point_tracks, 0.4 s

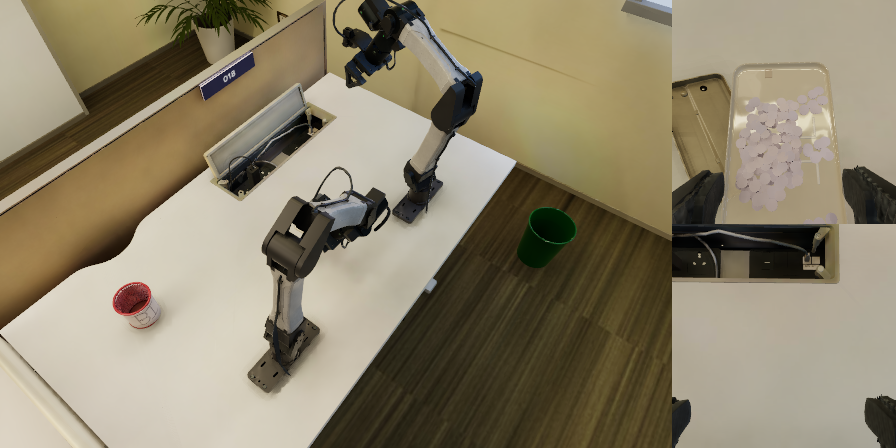R 66 -420 1277, -39 29 87, 61 -63 48, 81. L -45 19 1232, -57 9 82, 62 -61 50, 54. Camera 1095, 0 -59 -81
0: (379.4, 48.8, 1.172)
1: (348.8, 84.2, 1.252)
2: (369.7, 67.4, 1.301)
10: (345.1, 227.4, 1.133)
11: (328.0, 222.8, 1.250)
12: (310.7, 239.5, 1.213)

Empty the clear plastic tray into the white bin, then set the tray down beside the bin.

0: (379.5, 48.8, 1.172)
1: (348.8, 84.2, 1.252)
2: (369.8, 67.4, 1.301)
10: (324.7, 224.1, 1.111)
11: (300.2, 224.1, 1.213)
12: (290.0, 238.9, 1.182)
